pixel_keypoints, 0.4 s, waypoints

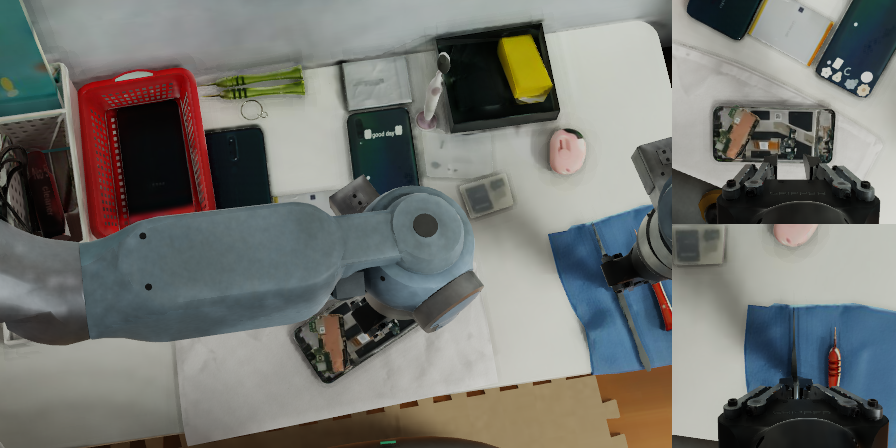R 317 68 1061, 0 28 96, 96 -27 8, 6. L 59 100 1018, 0 28 96, 83 -54 15, 29. Camera 1054, 0 -28 -96

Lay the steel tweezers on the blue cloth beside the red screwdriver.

R813552500763597499797583500 L558611531567627528535661528
